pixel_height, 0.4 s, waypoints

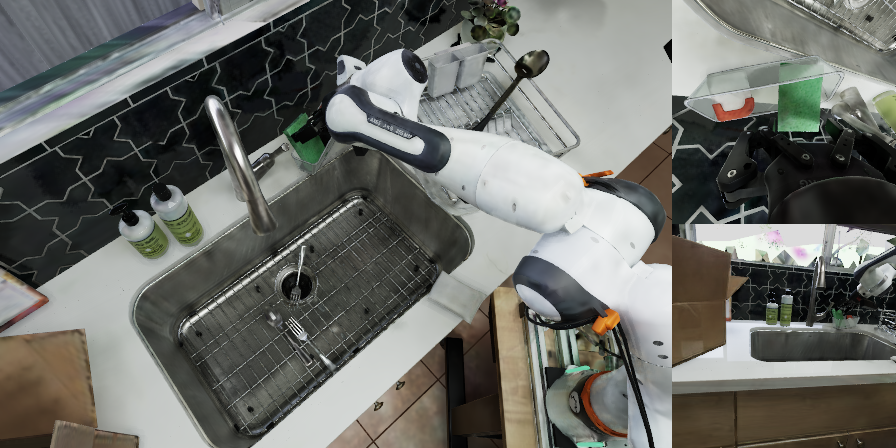R -67 804 669, -62 76 21, -50 -16 -85, 88. Camera 1151, 1 89 46, 100 -1 0

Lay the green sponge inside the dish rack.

R298128335500502501500
